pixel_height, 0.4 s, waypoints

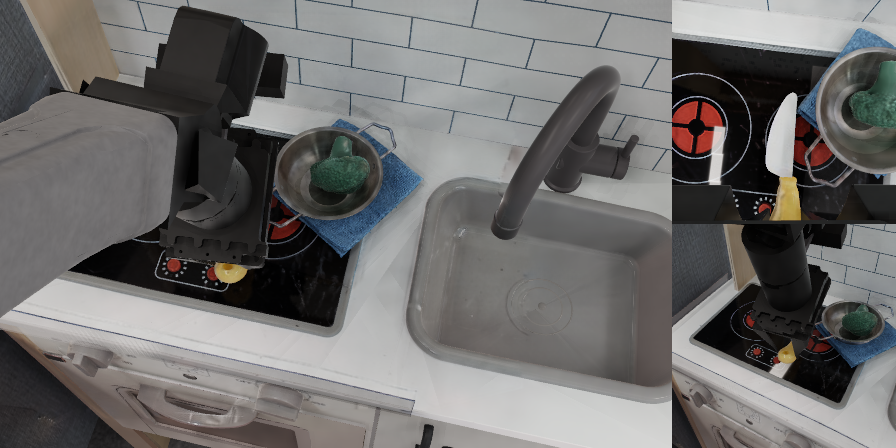R -90 562 271, 5 93 37, 99 -1 -12, 23. Camera 597, 0 88 48, 100 0 0

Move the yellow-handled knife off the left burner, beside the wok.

R229261023504494500489
